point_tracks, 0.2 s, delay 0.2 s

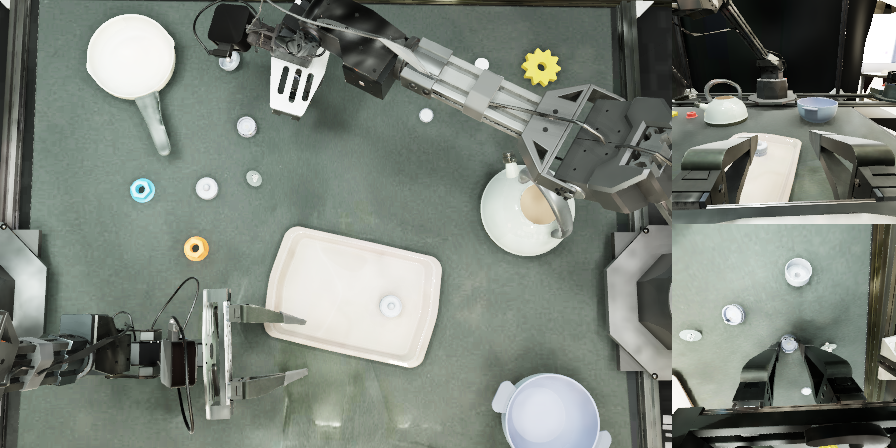R -59 -196 867, -22 6 97, 24 -96 11, 25. L -46 146 748, 100 -1 -5, 1 99 -11, 51. Camera 856, 3 -11 -99
0: (308.7, 54.3, 0.750)
1: (289.4, 97.8, 0.865)
2: (297.6, 67.1, 0.870)
10: (197.9, 347.2, 0.754)
11: (297.4, 377.0, 0.744)
12: (297.3, 316.8, 0.752)

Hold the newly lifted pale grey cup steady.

0: (314.4, 51.0, 0.703)
1: (295.6, 89.6, 0.818)
2: (298.6, 75.1, 0.821)
10: (197.9, 347.2, 0.754)
11: (297.3, 377.3, 0.744)
12: (297.3, 316.8, 0.752)
